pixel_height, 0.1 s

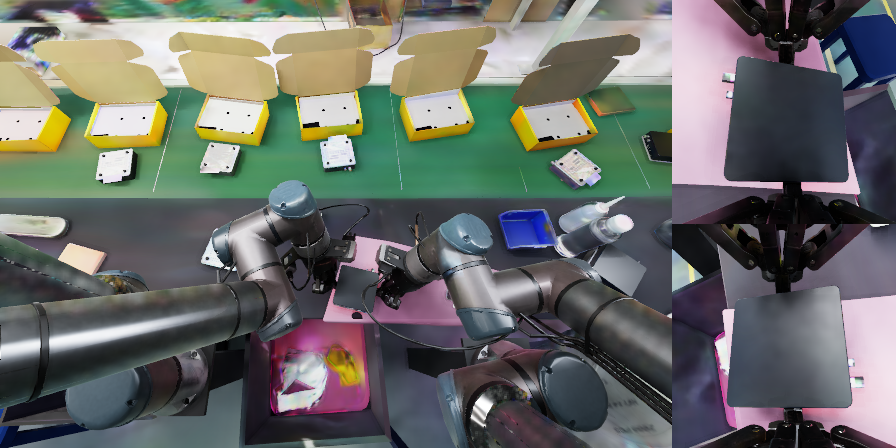R 111 714 115, -35 92 -17, 25 26 93, 0. L -11 716 135, 22 92 -32, -24 -26 -93, 0. Camera 750, 0 92 39, 100 0 0

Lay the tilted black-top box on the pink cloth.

R381293034500500501499 L335285032500500499499
